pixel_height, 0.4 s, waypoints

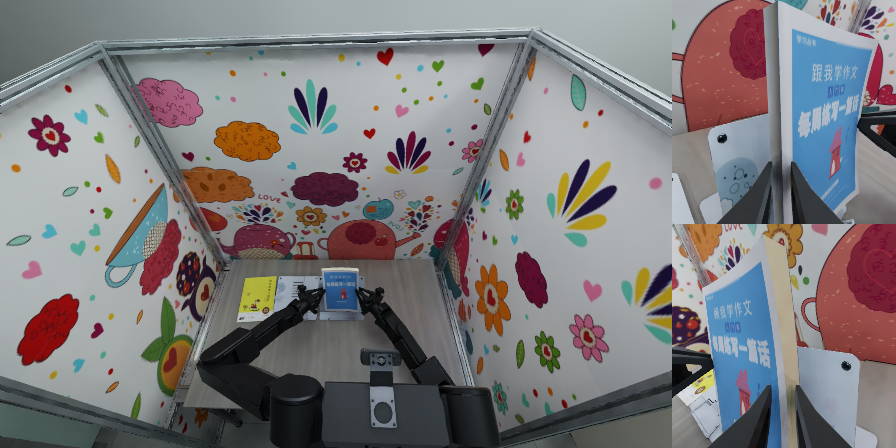R 62 1076 615, -63 -2 78, 74 29 61, 18. L -97 1080 620, 71 6 70, 69 -24 -68, 13. Camera 1254, -2 73 68, 100 3 0

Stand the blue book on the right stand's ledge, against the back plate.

R357295141493500502499 L325293146495503499499
